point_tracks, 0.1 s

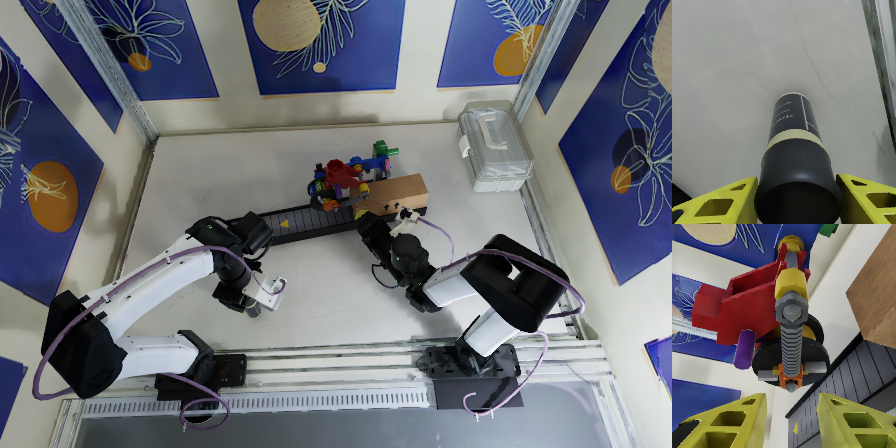R 63 -15 933, -49 -67 56, 37 42 83, 25. L -203 160 884, 2 53 85, -33 80 -50, 36. Camera 941, -3 -53 -85
0: (390.8, 253.7, 0.866)
1: (359.3, 213.5, 0.915)
2: (365.2, 221.6, 0.952)
10: (233.4, 272.2, 0.783)
11: (240.6, 306.3, 0.870)
12: (251.6, 283.9, 0.898)

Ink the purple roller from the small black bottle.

0: (390.9, 253.7, 0.866)
1: (359.4, 213.6, 0.915)
2: (365.2, 221.7, 0.952)
10: (232.3, 271.5, 0.777)
11: (241.3, 303.6, 0.867)
12: (250.4, 285.1, 0.890)
